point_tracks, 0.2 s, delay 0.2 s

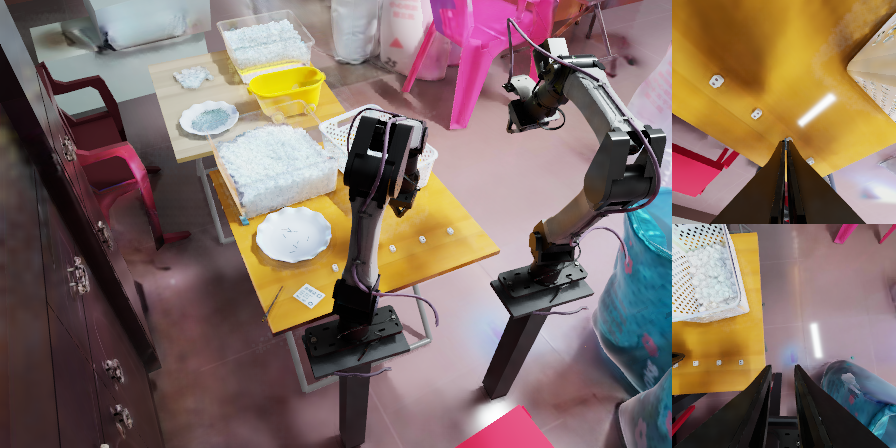R 423 -227 1230, -17 28 95, 94 -25 24, 23. L 156 -29 1278, 2 69 73, 33 -69 64, 1. Camera 991, -1 -69 -72
0: (543.3, 102.1, 1.116)
1: (507.9, 129.4, 1.225)
2: (523.4, 125.8, 1.235)
10: (403.3, 175.4, 1.191)
11: (400.7, 209.4, 1.285)
12: (398.6, 215.3, 1.271)

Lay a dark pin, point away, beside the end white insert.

0: (543.2, 102.1, 1.116)
1: (507.7, 129.4, 1.225)
2: (523.4, 125.8, 1.235)
10: (427.3, 176.1, 1.204)
11: (423.2, 211.0, 1.296)
12: (419.4, 215.7, 1.284)
